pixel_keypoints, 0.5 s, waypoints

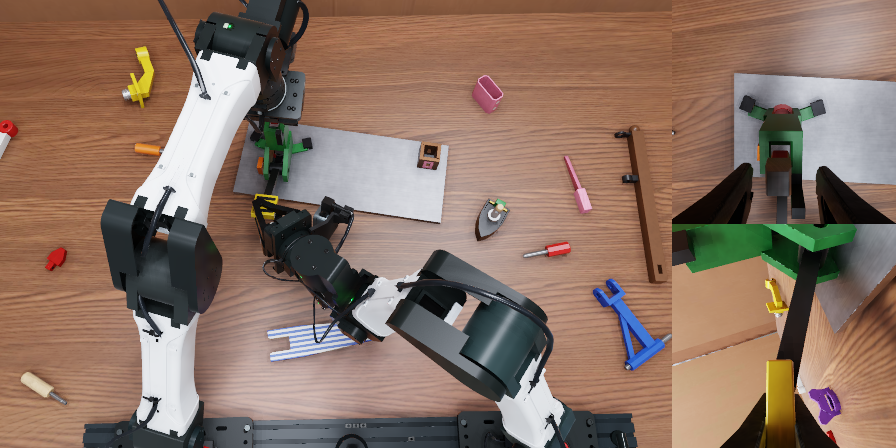R -117 -24 884, -62 -63 46, -4 61 79, 11. L -93 -170 857, 2 8 100, 99 11 -3, 35. Camera 912, 0 -33 -95

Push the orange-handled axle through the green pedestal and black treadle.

R471553500425470505426483495 L426295511458336509419330509
